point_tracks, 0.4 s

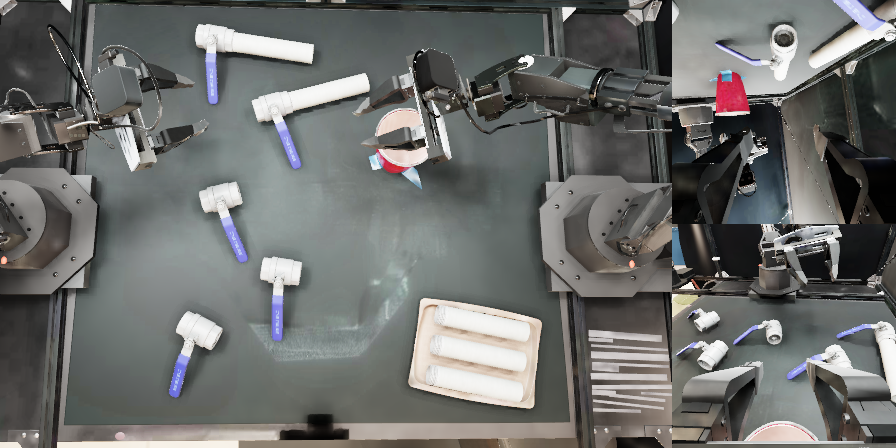R 42 -138 732, -92 23 32, -17 -97 19, 40. L -205 -171 731, 81 -28 51, -33 -94 1, 54. Camera 863, 4 -15 -99
0: (448.3, 102.1, 0.694)
1: (369.1, 147.1, 0.726)
2: (361.4, 108.2, 0.737)
10: (105.2, 119.7, 0.670)
11: (184.2, 80.3, 0.732)
12: (201.3, 129.1, 0.731)

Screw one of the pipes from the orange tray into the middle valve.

0: (455.9, 150.9, 0.697)
1: (374.9, 190.3, 0.728)
2: (369.0, 150.7, 0.740)
10: (110.7, 132.9, 0.681)
11: (188.3, 95.4, 0.747)
12: (204.6, 143.7, 0.744)
